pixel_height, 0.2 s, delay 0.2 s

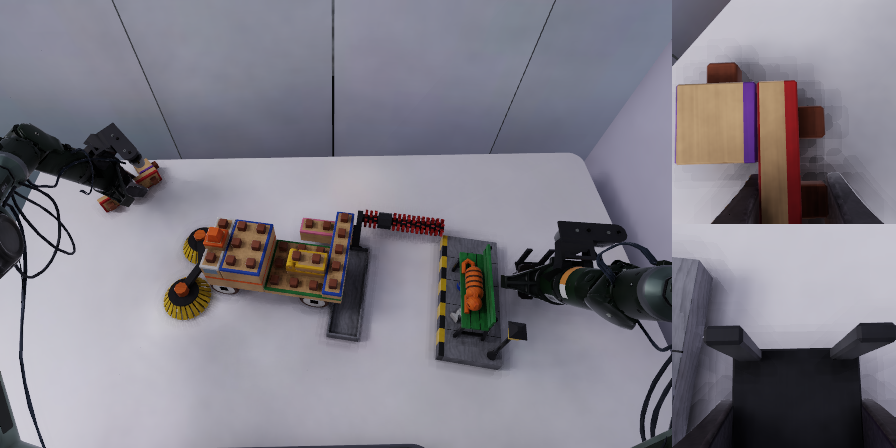R 344 666 326, 0 87 50, 100 2 -3, 51. L -409 683 546, 37 87 34, 68 0 -74, 27. Camera 704, 0 83 55, 100 0 0

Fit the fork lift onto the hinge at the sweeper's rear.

R555265081509510497460 L137186021500500500473
